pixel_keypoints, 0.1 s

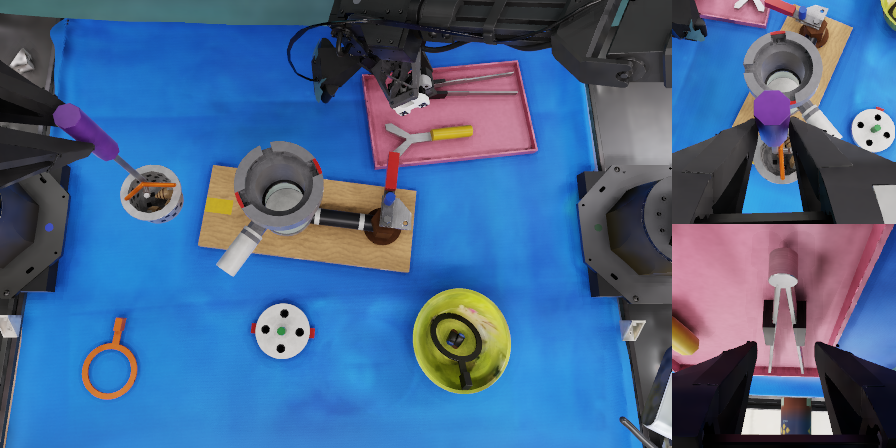R 138 -220 693, 59 12 80, -11 -97 23, 32. L -176 -59 300, 64 -7 77, 32 93 -17, 16. Camera 668, 3 -21 -98

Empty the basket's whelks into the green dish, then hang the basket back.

R552212447592298457585247462 L086299491282400482281357476
